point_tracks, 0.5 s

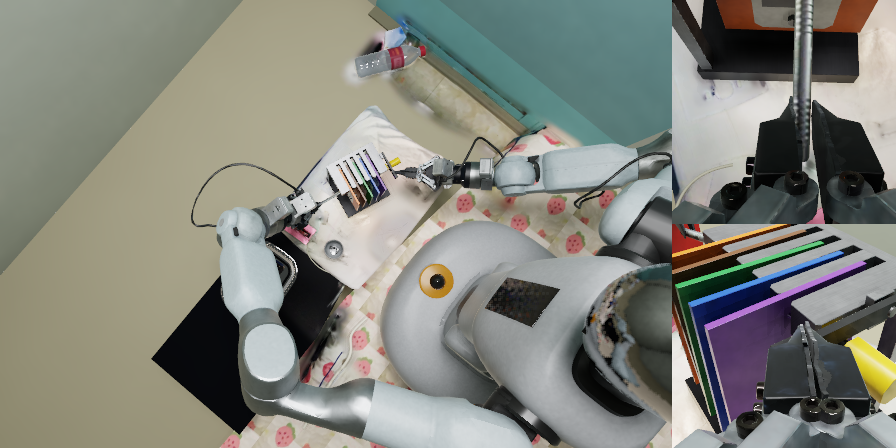R 165 -140 1116, -95 -7 31, 11 -99 10, 0. L -48 -54 1147, 54 -22 81, 49 87 -9, 7. Camera 1286, 0 -10 -99
0: (442.5, 174.0, 1.079)
1: (396.6, 175.9, 1.115)
2: (397.3, 168.7, 1.117)
10: (291.7, 213.3, 1.049)
11: (321.1, 208.9, 1.146)
12: (316.5, 200.6, 1.148)

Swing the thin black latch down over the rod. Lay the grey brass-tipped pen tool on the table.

0: (442.0, 175.2, 1.087)
1: (396.4, 177.2, 1.123)
2: (397.1, 170.0, 1.125)
10: (291.7, 213.3, 1.049)
11: (320.5, 207.8, 1.146)
12: (317.1, 201.6, 1.148)
